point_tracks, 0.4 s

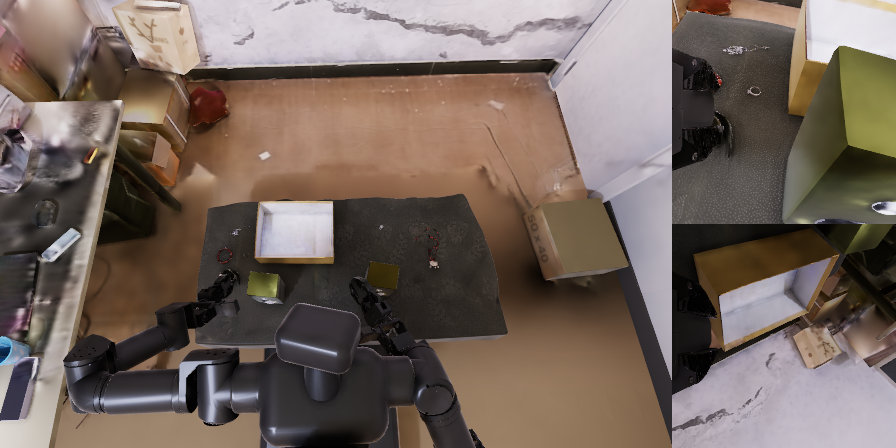R 65 201 1196, -53 -67 52, 40 -74 -54, 0. L -413 220 1331, 18 -34 92, 16 94 32, 0. Camera 1437, 1 -35 -94
0: (375.5, 310.1, 1.134)
1: (353.7, 284.2, 1.202)
2: (356.2, 280.5, 1.191)
10: (212.5, 298.0, 1.221)
11: (229.2, 283.5, 1.335)
12: (227.8, 278.9, 1.328)

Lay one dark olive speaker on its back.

0: (357.3, 312.9, 1.156)
1: (335.5, 287.6, 1.219)
2: (337.2, 284.2, 1.206)
10: (215.4, 307.3, 1.221)
11: (231.7, 287.3, 1.327)
12: (230.4, 283.2, 1.317)
